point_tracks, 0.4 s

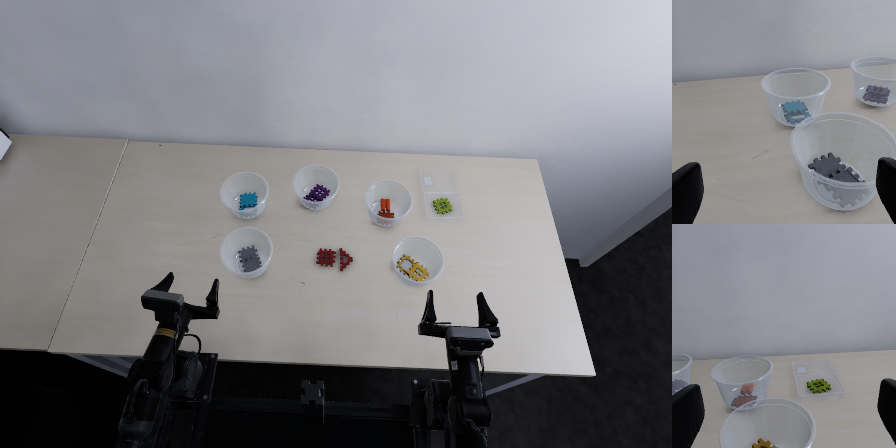R 254 158 849, 3 -87 50, 100 6 3, 100. L -329 133 915, 12 -71 69, 99 14 -3, 100. Camera 1052, 2 -50 -87
0: (462.1, 356.2, 0.789)
1: (427.2, 296.7, 0.847)
2: (482.7, 299.5, 0.851)
10: (171.8, 328.4, 0.831)
11: (218.5, 285.5, 0.913)
12: (167.4, 278.0, 0.916)

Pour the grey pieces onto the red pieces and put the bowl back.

10: (173.1, 319.5, 0.825)
11: (211.0, 281.2, 0.918)
12: (184.3, 275.6, 0.920)
